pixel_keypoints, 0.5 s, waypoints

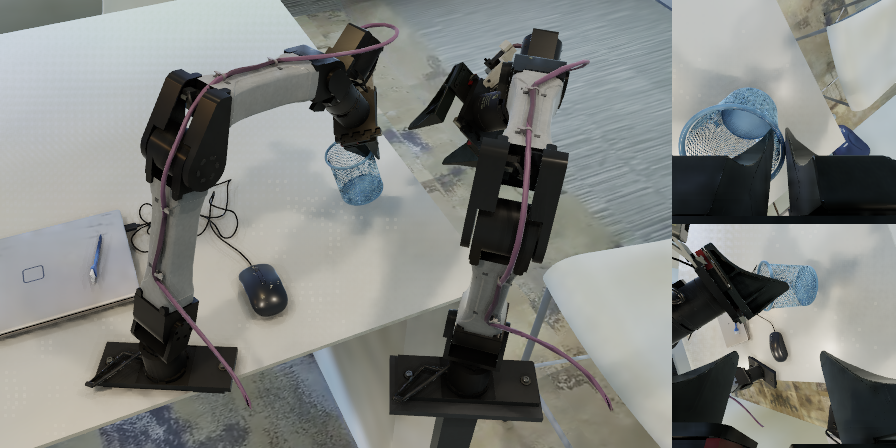R 156 -135 1111, -61 3 80, 67 56 49, 87. L 64 -129 1223, 38 25 89, 93 -13 -36, 11. Camera 938, 0 -70 -71

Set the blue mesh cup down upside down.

R631391530555343500574417513 L462343487518361469511370470
